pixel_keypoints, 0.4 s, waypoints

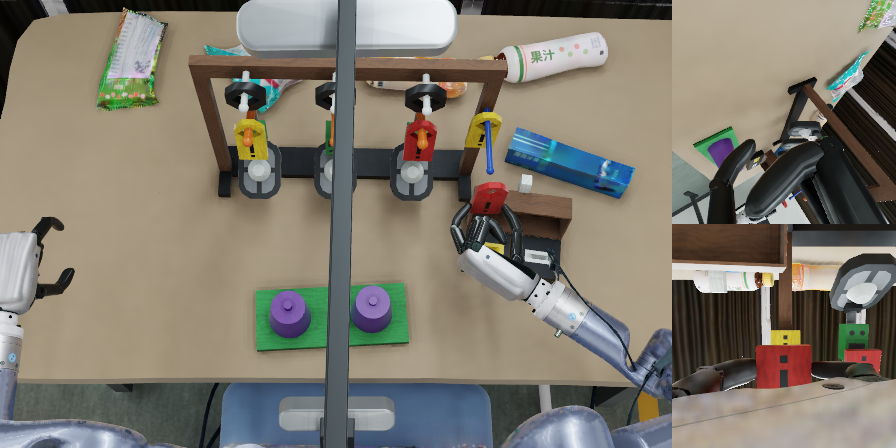R 214 -21 1193, 2 -80 59, -100 -2 1, 41, tips -12 89 134, -25 118 152, -27 73 96, -43 81 86, -57 79 69. L -384 38 1174, 64 -23 74, -15 -97 -18, 54, tips 24 79 132, 44 123 147, 37 72 86, 53 78 76, 67 77 62. Camera 1278, 0 -38 -93

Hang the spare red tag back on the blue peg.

R656577500664472500633470500t500500501i500500500m500500500 L150576500224500500234580500t500501499i500500500m500500500
